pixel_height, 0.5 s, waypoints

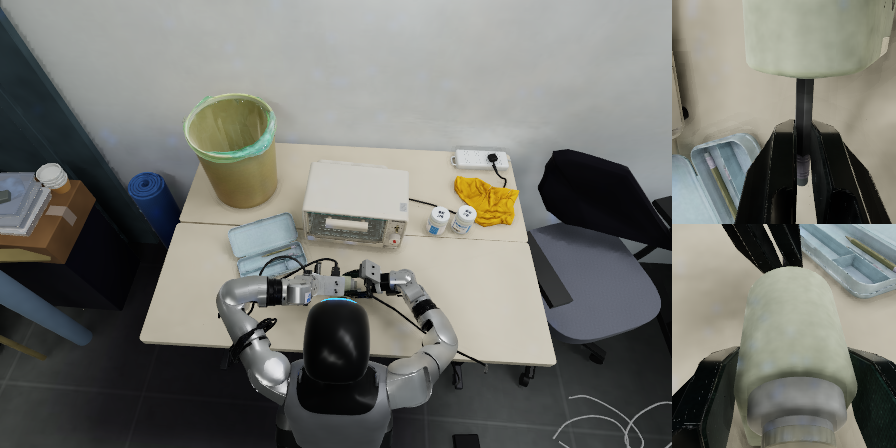R 45 1046 469, -95 32 7, 8 1 100, 47. L -30 1045 475, 19 87 46, -7 48 -87, 6. Camera 1106, 2 84 54, 100 -2 0

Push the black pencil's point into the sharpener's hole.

R345285060500500501517 L319282062500500500568
